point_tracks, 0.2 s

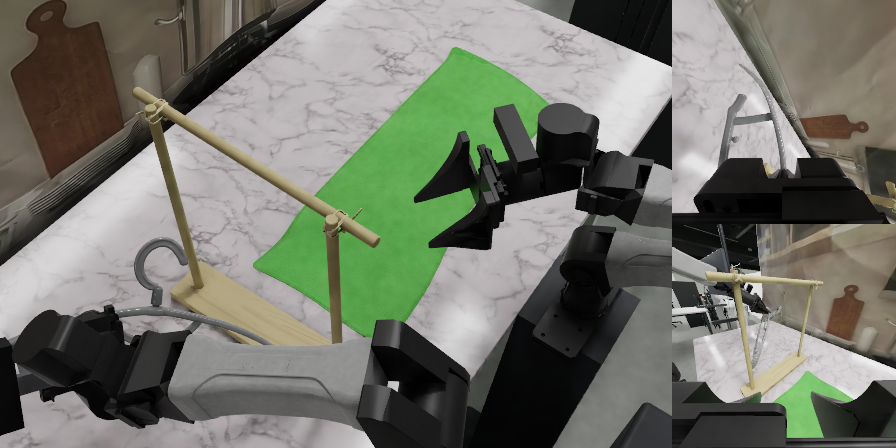R 126 -5 1037, -97 22 -2, -19 -79 58, 74. L -289 114 918, -59 -21 78, -3 -96 -28, 8. Camera 1021, 0 -61 -80
0: (516.6, 200.3, 1.039)
1: (439.3, 248.4, 1.010)
2: (421.0, 193.3, 1.065)
10: (131.5, 354.0, 0.824)
11: (91.6, 308.8, 0.914)
12: (94.2, 330.6, 0.922)

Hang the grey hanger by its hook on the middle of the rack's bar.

0: (516.6, 200.4, 1.039)
1: (439.2, 248.3, 1.010)
2: (421.1, 193.5, 1.065)
10: (130.4, 355.7, 0.809)
11: (70.4, 298.9, 0.875)
12: (75.8, 311.6, 0.887)
